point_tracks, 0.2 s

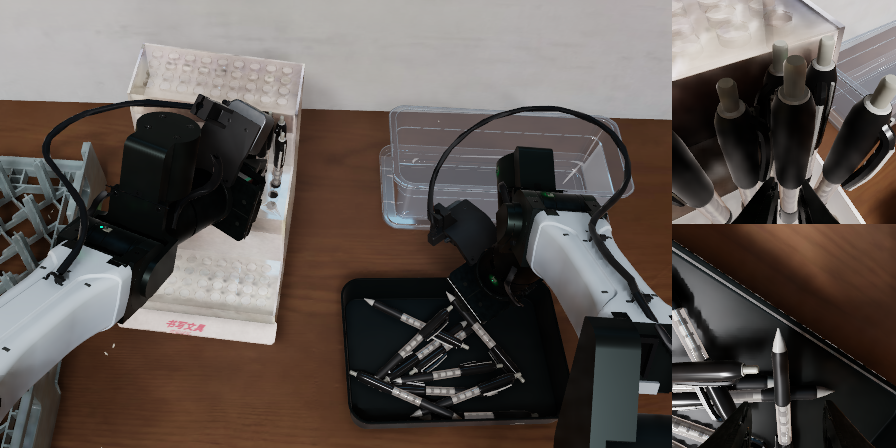R 168 88 926, -16 36 92, 80 -50 33, 32. L -88 -64 833, 46 -37 81, 83 50 -24, 9. Camera 879, 9 -54 -84
0: (511.2, 265.6, 0.815)
1: (458.4, 308.1, 0.917)
2: (490.5, 285.3, 0.934)
10: (188.2, 204.4, 0.736)
11: (266.6, 172.1, 0.830)
12: (244.8, 159.0, 0.837)

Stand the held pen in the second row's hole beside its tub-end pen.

0: (510.7, 260.0, 0.821)
1: (457.8, 304.4, 0.921)
2: (488.6, 279.2, 0.940)
10: (188.6, 207.2, 0.741)
11: (262.9, 174.3, 0.837)
12: (248.2, 165.6, 0.842)
